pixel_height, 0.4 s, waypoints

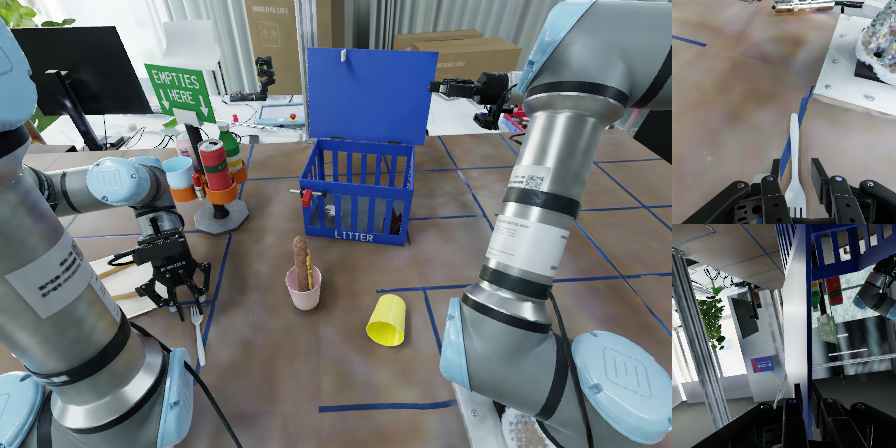R 231 320 833, -100 -2 9, -8 -20 -98, 13. L -309 598 378, 27 76 -59, -91 1 -41, 30. Camera 651, -1 68 73, 100 2 0

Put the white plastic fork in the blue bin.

R432087331500500500499 L191315049500504501499
